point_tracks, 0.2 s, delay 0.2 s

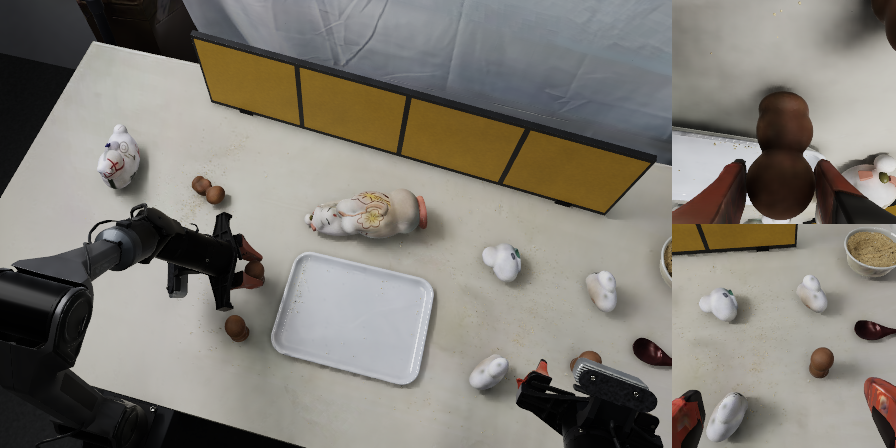R 318 207 740, 29 -34 89, 93 33 -18, 99. L -142 80 986, 59 30 75, -9 -90 42, 37. Camera 985, 0 -43 -90
0: (592.0, 448.1, 0.633)
1: (536.5, 367.0, 0.751)
2: (629.4, 402.0, 0.729)
10: (200.0, 252.8, 0.896)
11: (252.9, 255.4, 0.998)
12: (253.8, 286.5, 0.974)

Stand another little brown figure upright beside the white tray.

0: (592.0, 448.2, 0.633)
1: (536.4, 367.0, 0.751)
2: (629.7, 402.1, 0.729)
10: (200.9, 257.5, 0.904)
11: (254.0, 262.0, 1.004)
12: (254.8, 289.8, 0.982)
